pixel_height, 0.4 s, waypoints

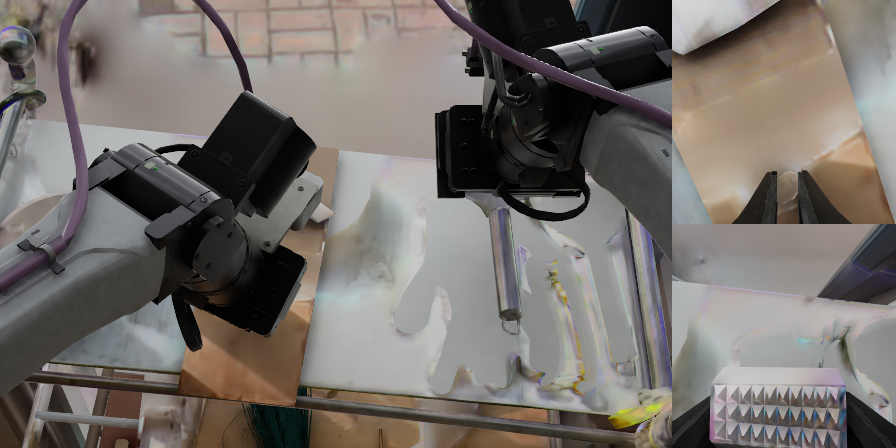R 170 622 487, -1 90 44, 100 -1 4, 60. L -27 681 397, 19 92 33, 89 -1 -46, 10. Camera 714, 5 82 56, 100 -6 0

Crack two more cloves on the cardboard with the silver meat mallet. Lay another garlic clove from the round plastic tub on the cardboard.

R493162101503500501480 L255281036504497500496
